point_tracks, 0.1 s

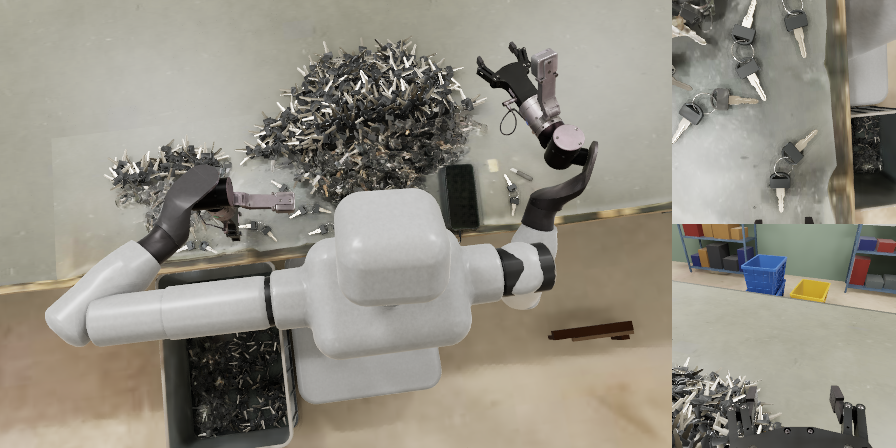R 346 -360 1186, -39 -83 39, 91 -40 5, 71. L -237 -2 1324, 5 24 97, 8 97 -24, 41. Camera 1350, 0 -18 -98
0: (527.1, 97.7, 1.138)
1: (478.5, 64.4, 1.183)
2: (516.5, 48.0, 1.188)
10: (225.1, 210.4, 1.207)
11: (237.5, 235.8, 1.317)
12: (236.6, 211.1, 1.331)

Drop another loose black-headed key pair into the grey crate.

10: (228.5, 211.0, 1.211)
11: (240.5, 235.5, 1.321)
12: (239.5, 210.8, 1.334)
